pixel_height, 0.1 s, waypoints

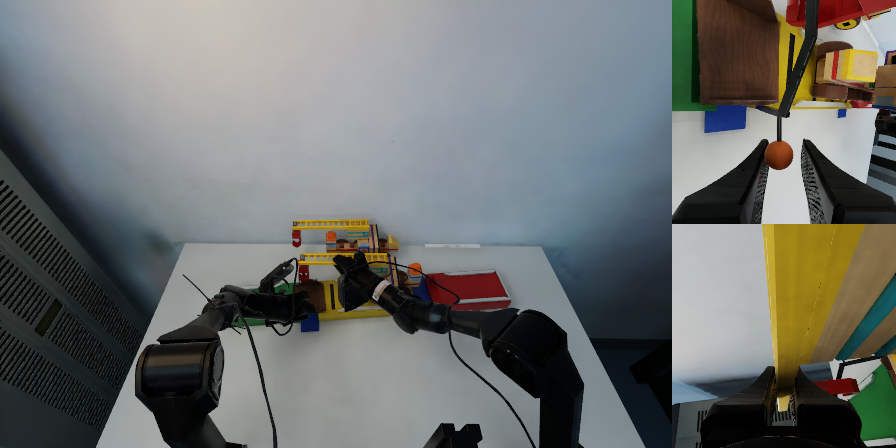R -2 680 529, -70 9 71, 1 99 -12, 10. L -83 769 442, 64 70 31, 71 -70 12, 24. Camera 872, -1 72 70, 100 1 0

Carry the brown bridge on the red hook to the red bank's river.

R339262192500502500497 L305308109504500503499
